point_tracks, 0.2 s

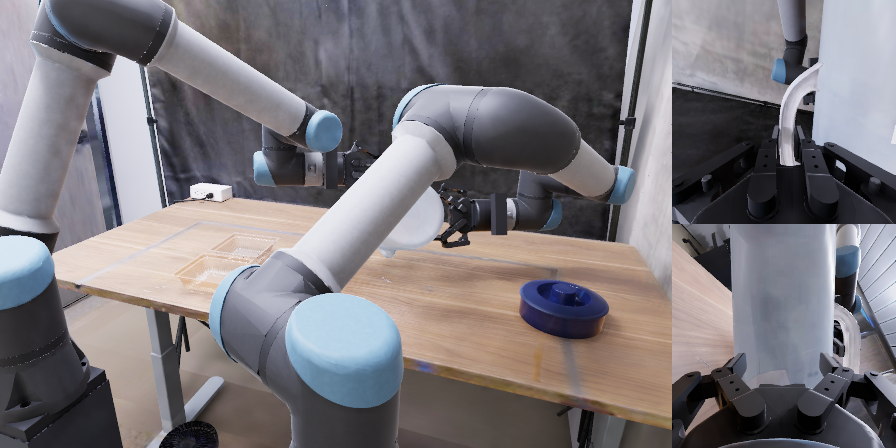R 206 -18 1026, -100 2 -5, -2 -100 0, 85. L 120 -126 1033, 99 -2 16, 1 100 7, 17. Camera 486, 0 -94 -34
0: (477.5, 215.4, 1.032)
1: (426.3, 239.1, 1.026)
2: (425.5, 193.3, 1.027)
10: (336.7, 169.3, 1.015)
11: (388.1, 177.5, 1.035)
12: (388.1, 161.2, 1.032)

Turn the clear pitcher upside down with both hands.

0: (477.3, 217.1, 1.032)
1: (426.9, 240.9, 1.019)
2: (424.5, 195.5, 1.033)
10: (337.0, 171.2, 1.029)
11: (387.9, 176.0, 1.047)
12: (387.7, 167.6, 1.048)
